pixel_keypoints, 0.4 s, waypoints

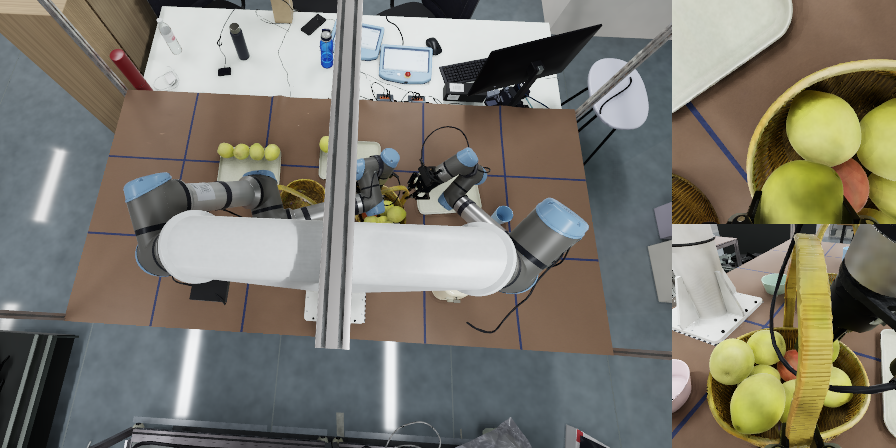R 310 -127 1537, -66 44 61, -35 -90 26, 22. L 128 -102 1594, -25 51 82, 82 57 -10, 72. Camera 1587, 0 -29 -96

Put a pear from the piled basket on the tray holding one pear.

R593436500571459502569454498 L540435483535465485526455482
